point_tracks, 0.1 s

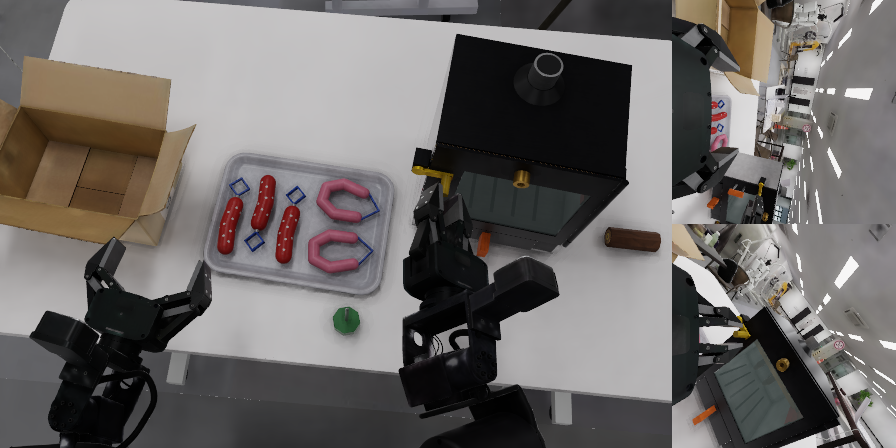R 126 -25 760, 5 -84 53, 80 36 48, 26. L -199 22 759, 30 -88 38, 95 22 -24, 107. Camera 894, 0 -37 -93
0: (446.7, 295.1, 0.696)
1: (428.5, 195.7, 0.749)
2: (456.5, 210.1, 0.771)
10: (123.1, 339.3, 0.713)
11: (214.8, 255.2, 0.743)
12: (119.7, 231.2, 0.774)

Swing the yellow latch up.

0: (449.6, 278.7, 0.694)
1: (433.9, 181.7, 0.749)
2: (455.8, 192.7, 0.765)
